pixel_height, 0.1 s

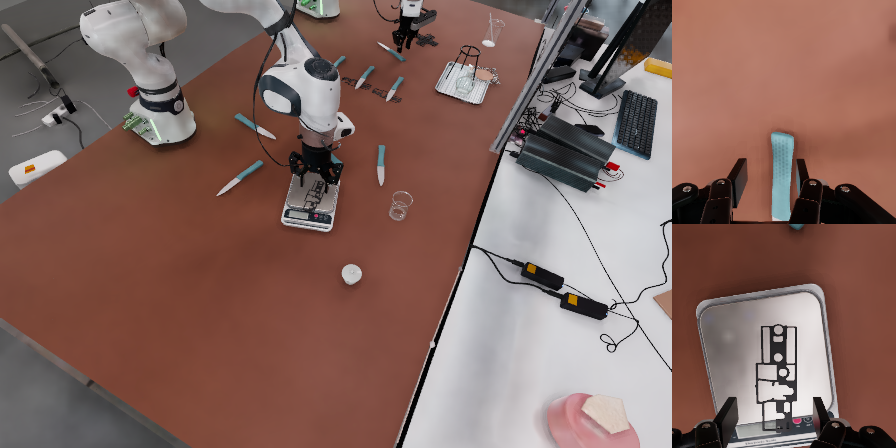R 1 756 679, 0 100 0, 96 0 -27, 66. L 360 796 1545, 9 99 8, -80 12 -59, 46. Camera 848, 6 81 59, 100 -8 0

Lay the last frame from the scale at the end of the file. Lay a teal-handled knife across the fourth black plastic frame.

R315186092500500500499 L404048051500500500501
